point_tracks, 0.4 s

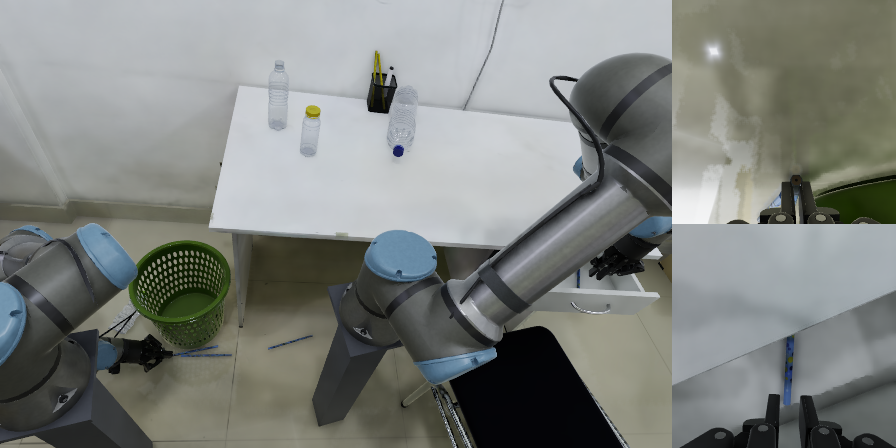R 686 130 1056, -16 64 76, 90 40 -15, 16. L -594 463 1424, 62 31 72, -28 -76 58, 6. Camera 1478, 15 -64 -76
0: (629.2, 246.1, 0.966)
1: (590.1, 270.4, 1.059)
2: (603.7, 276.1, 1.054)
10: (135.1, 351.9, 1.338)
11: (168.2, 351.1, 1.431)
12: (168.5, 358.2, 1.416)

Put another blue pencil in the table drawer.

0: (629.1, 246.2, 0.966)
1: (590.0, 270.4, 1.059)
2: (603.7, 276.2, 1.054)
10: (135.7, 351.8, 1.338)
11: (168.8, 352.1, 1.430)
12: (169.0, 357.5, 1.418)
